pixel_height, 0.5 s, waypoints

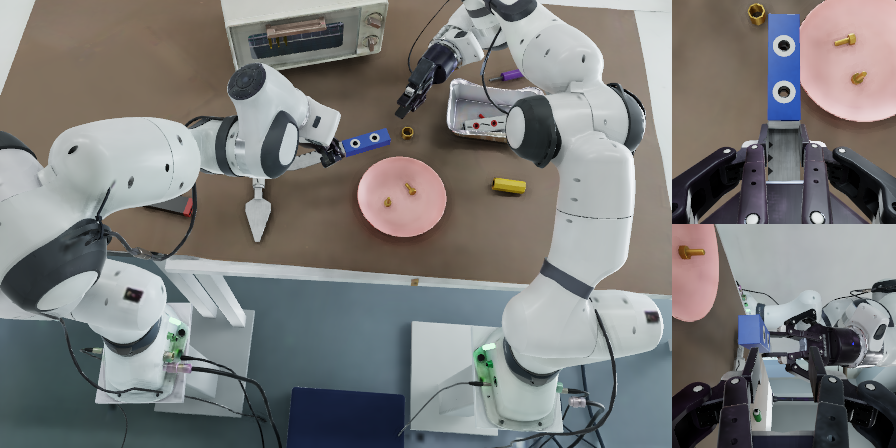R 161 979 679, -59 3 -81, -4 -100 0, 40. L 19 1009 590, 43 89 16, 32 2 -95, 30. Camera 1111, 2 92 38, 100 -2 0

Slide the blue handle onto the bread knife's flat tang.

R401107129500498501501 L333143052498505500471
